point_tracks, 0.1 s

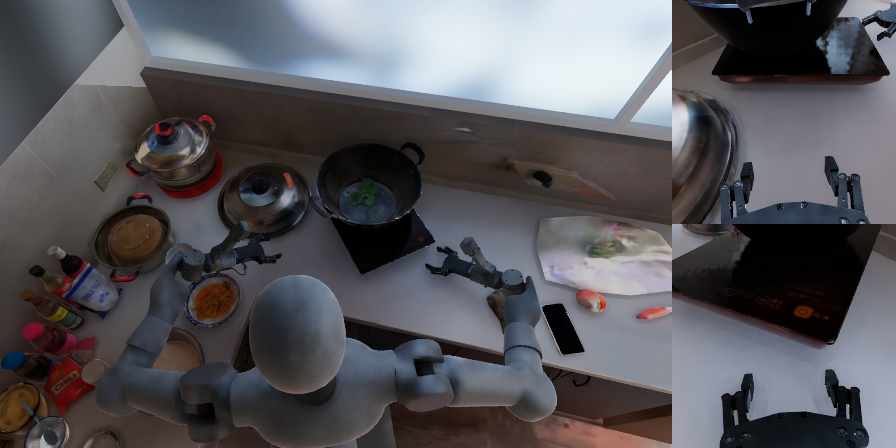R 335 116 1343, -74 -26 63, 59 -69 41, 70. L -207 75 1282, 78 -18 60, 52 71 -47, 69. Camera 1235, -3 -53 -85
0: (469.1, 270.2, 1.268)
1: (428.8, 268.4, 1.324)
2: (441.9, 248.8, 1.361)
10: (237.2, 255.9, 1.211)
11: (278.1, 257.9, 1.262)
12: (265.7, 237.3, 1.303)

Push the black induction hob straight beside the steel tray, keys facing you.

0: (467.1, 267.3, 1.275)
1: (427.1, 265.6, 1.332)
2: (440.2, 246.2, 1.369)
10: (237.1, 255.9, 1.210)
11: (278.2, 258.0, 1.261)
12: (265.7, 237.2, 1.303)
